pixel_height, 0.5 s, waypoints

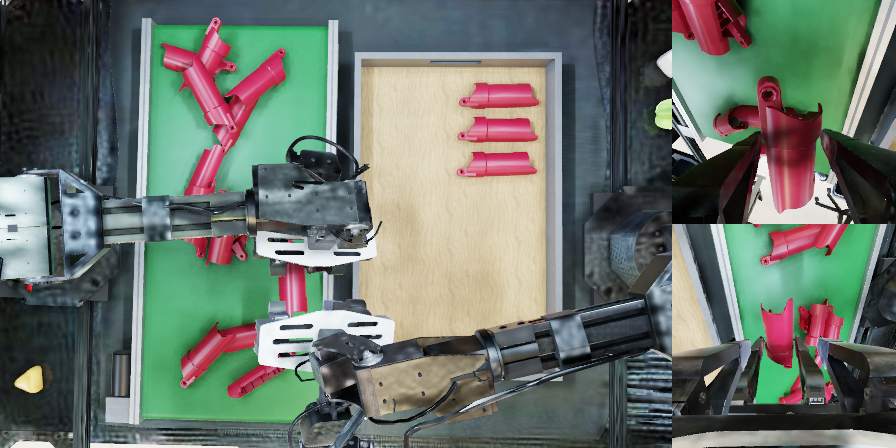R -59 670 -86, -37 92 16, -93 -38 3, 60. L -77 736 -36, -36 89 -29, 93 37 -2, 39. Camera 885, -3 100 3, 100 3 0

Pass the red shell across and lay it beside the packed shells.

R302305208500500498499 L296263155499500499461
